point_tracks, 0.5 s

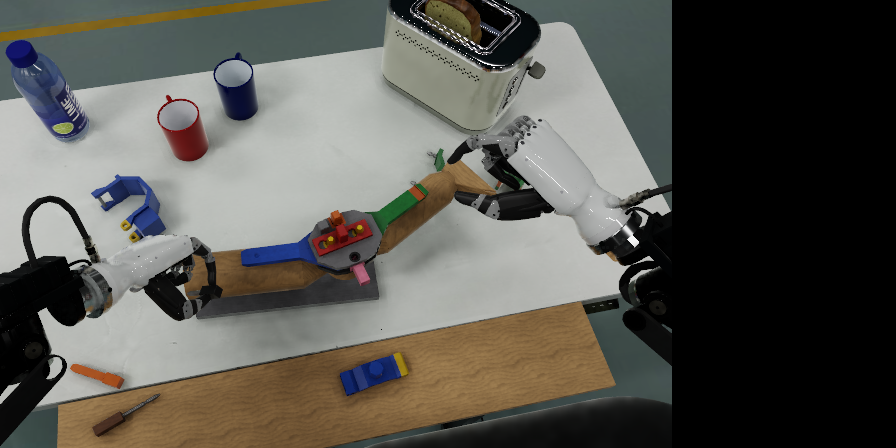R 133 -49 626, -98 19 10, -21 -92 -33, 33, tips -59 123 176, -65 178 194, -64 126 142, -82 132 131, -102 138 120. L -165 88 751, 69 51 51, 19 -81 55, 13, tips 20 128 183, 22 179 192, 28 136 142, 50 141 136, 71 145 129. Camera 867, 0 -46 -89
0: (567.3, 157.3, 0.613)
1: (459.7, 201.4, 0.634)
2: (452.9, 156.2, 0.617)
3: (-0.059, 0.123, 0.176)
4: (-0.065, 0.178, 0.194)
5: (-0.064, 0.126, 0.142)
6: (-0.082, 0.132, 0.131)
7: (-0.102, 0.138, 0.120)
10: (131.3, 246.8, 0.689)
11: (214.7, 280.1, 0.760)
12: (207.0, 301.9, 0.742)
13: (0.020, 0.128, 0.183)
14: (0.022, 0.179, 0.192)
15: (0.028, 0.136, 0.142)
16: (0.050, 0.141, 0.136)
17: (0.071, 0.145, 0.129)

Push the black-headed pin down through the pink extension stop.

0: (538.1, 154.0, 0.603)
1: (436.0, 208.8, 0.640)
2: (422.1, 169.0, 0.621)
10: (161.4, 227.5, 0.678)
11: (247.9, 266.8, 0.731)
12: (243.0, 280.2, 0.720)
